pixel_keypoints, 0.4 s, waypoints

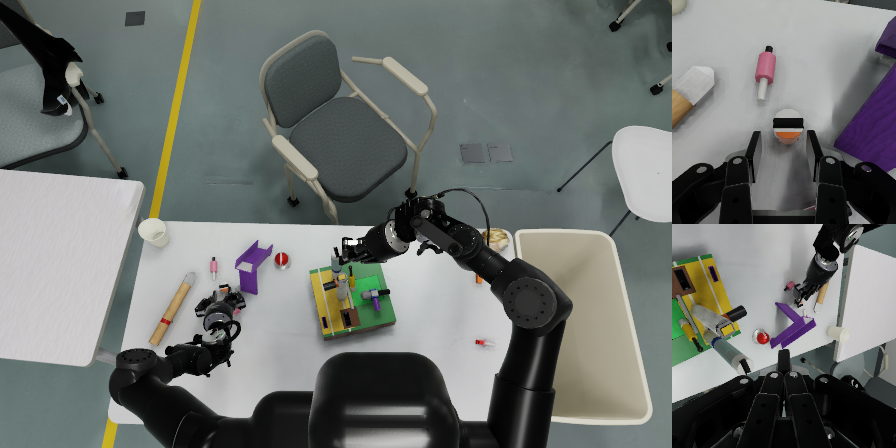R 17 81 1061, -62 33 71, -78 -28 -56, 0. L -333 203 1379, -15 -34 93, 98 -19 9, 42. Camera 1372, 0 -41 -91

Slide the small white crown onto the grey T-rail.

R544529500511555500504551500 L385627515401594514377600514
